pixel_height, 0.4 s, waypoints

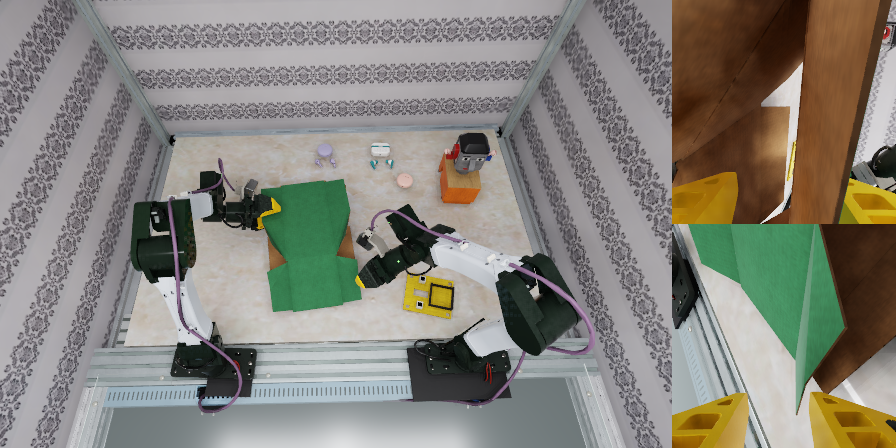R 55 861 330, -74 65 -18, 43 66 61, 31. L -182 870 526, 93 34 16, 33 -94 8, 42. Camera 956, -1 87 49, 100 1 0

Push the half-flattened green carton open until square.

R352286053496507495499 L275212093504499503501
